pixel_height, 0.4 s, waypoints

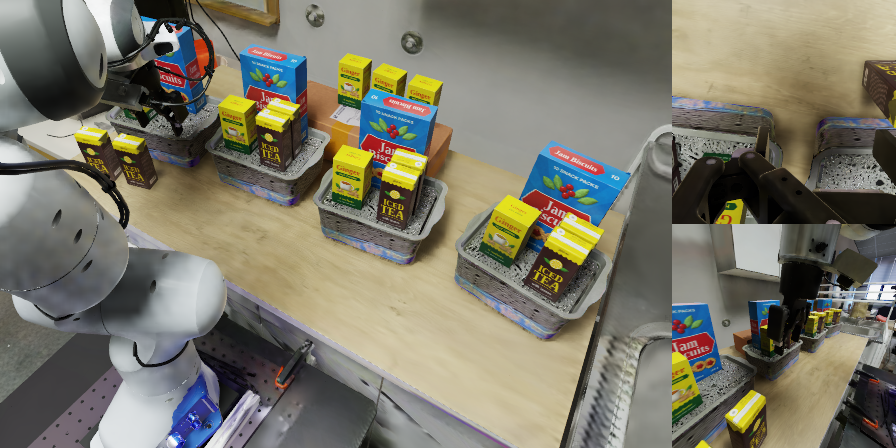R -340 586 800, 6 99 14, -94 1 34, 78. Camera 790, 2 73 68, 100 -2 0

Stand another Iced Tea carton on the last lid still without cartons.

R123128169505496500501
